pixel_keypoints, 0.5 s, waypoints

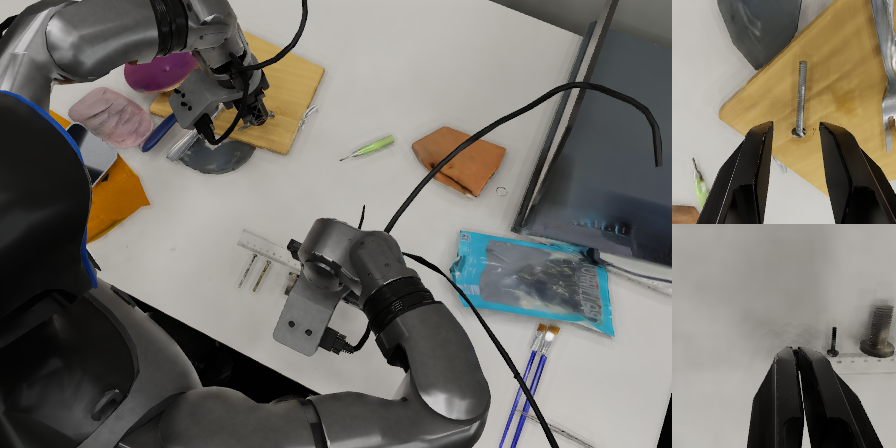R -6 85 742, -1 37 93, -90 -41 16, 3. L -109 -151 812, 12 29 95, -47 -83 31, 26. Camera 756, 0 -35 -94

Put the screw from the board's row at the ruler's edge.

R491561505498610505485601504 L394260500411312501427354500
